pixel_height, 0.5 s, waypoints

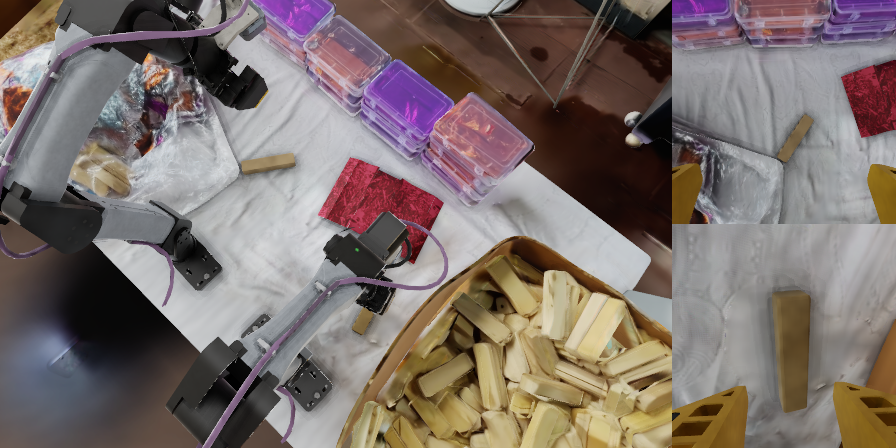R 61 818 87, 20 98 -10, 85 -22 -48, 47. L -159 587 412, 34 89 30, 69 -1 -72, 93. Camera 893, 0 96 26, 100 0 0

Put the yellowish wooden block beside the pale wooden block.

R369296077498499499499
